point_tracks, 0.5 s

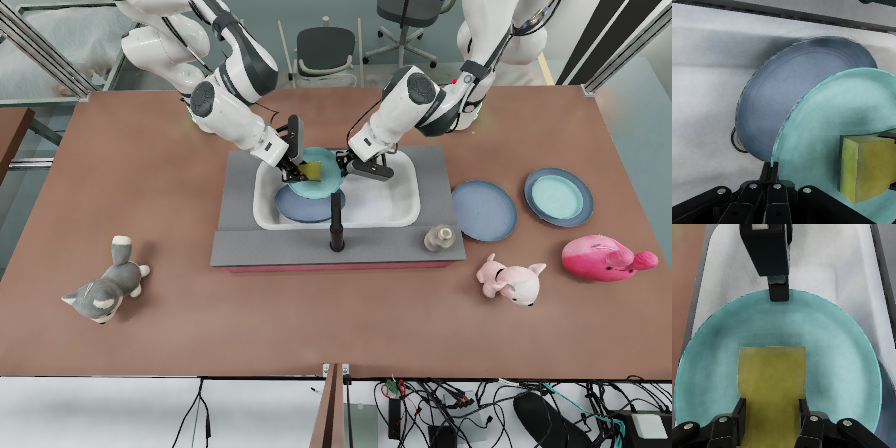R -98 -163 805, 47 24 85, 4 96 -29, 44. L 26 -160 818, -42 32 85, -91 -14 -39, 3. Camera 937, -2 -34 -94
0: (278.6, 153.1, 0.703)
1: (304.2, 162.1, 0.814)
2: (304.3, 180.6, 0.795)
10: (363.8, 151.8, 0.715)
11: (341.1, 172.3, 0.813)
12: (347.6, 173.8, 0.822)

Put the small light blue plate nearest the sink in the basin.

0: (281.1, 154.7, 0.710)
1: (306.0, 169.4, 0.816)
2: (306.1, 176.4, 0.808)
10: (364.8, 150.5, 0.714)
11: (342.4, 171.4, 0.812)
12: (348.2, 172.8, 0.820)
